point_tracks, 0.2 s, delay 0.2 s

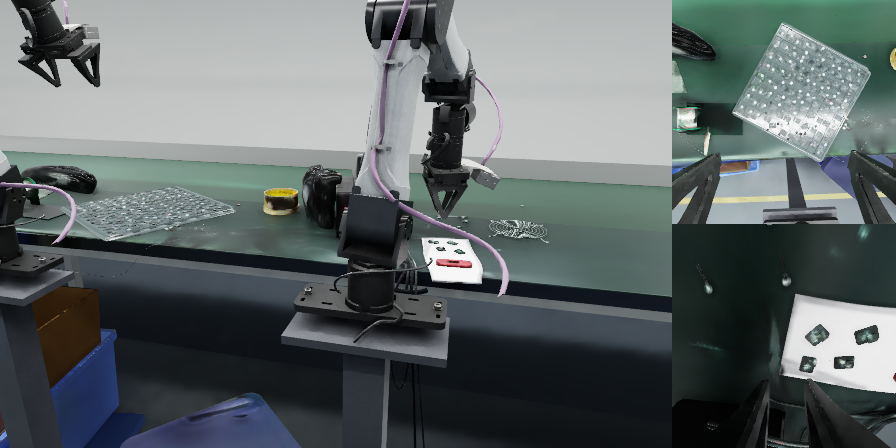R 205 -29 938, 2 92 39, 5 39 -92, 24. L -524 -288 972, 13 70 70, 97 7 -25, 90. Camera 337, 0 -95 -32
0: (446.4, 148.1, 0.891)
1: (439.4, 204.8, 0.958)
2: (445.0, 213.0, 0.918)
10: (41.6, 20.8, 0.888)
11: (97.9, 80.3, 0.958)
12: (52.5, 80.6, 0.985)

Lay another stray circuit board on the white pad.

0: (455.0, 140.1, 0.920)
1: (444.0, 196.3, 0.985)
2: (457.1, 202.8, 0.949)
